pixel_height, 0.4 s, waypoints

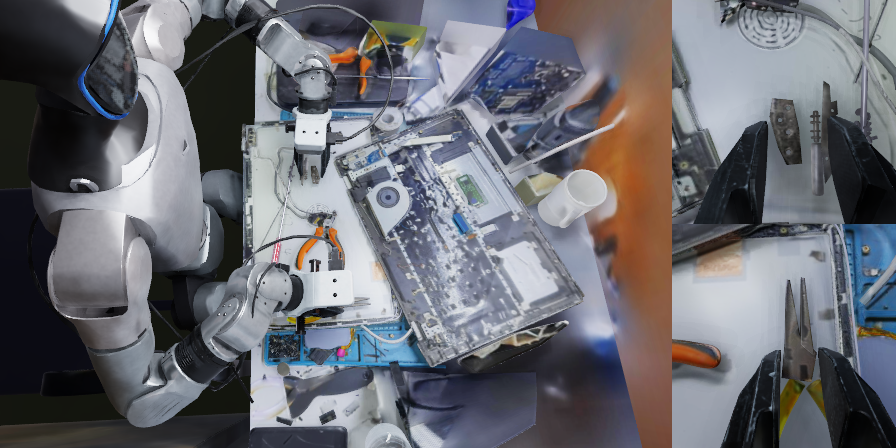R 4 683 101, 63 78 0, 2 -1 -100, 19. L -42 689 332, -5 75 -65, -100 -3 3, 28. Camera 712, 0 95 32, 100 0 0

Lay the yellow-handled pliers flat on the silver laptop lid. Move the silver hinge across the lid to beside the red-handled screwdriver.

R338300024501499499515 L315173022498500497515
